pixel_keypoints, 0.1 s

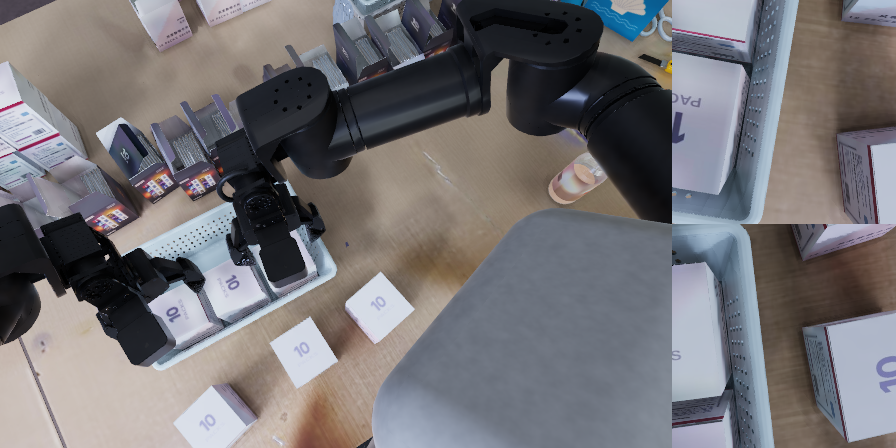R -87 49 762, 7 45 89, -93 36 -11, 92. L -262 140 733, 9 43 90, -79 58 -20, 92. Camera 882, 0 -30 -95

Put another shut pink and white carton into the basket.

R444485461490524465420550469 L300600466311674469367592476
